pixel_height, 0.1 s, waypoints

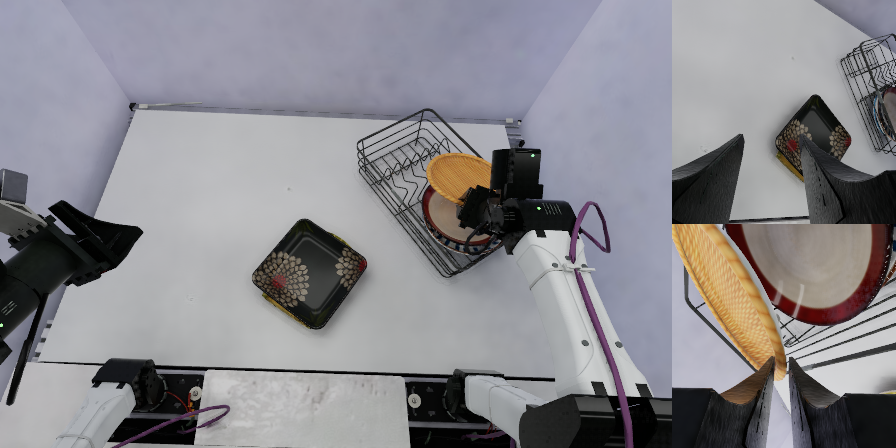R 271 598 363, 20 82 53, -36 57 -74, 10. L -307 476 229, 15 43 89, 87 -49 9, 45. Camera 789, 2 88 47, 100 -2 0

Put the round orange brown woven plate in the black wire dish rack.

R470216176494505498490 L109236305498488507499
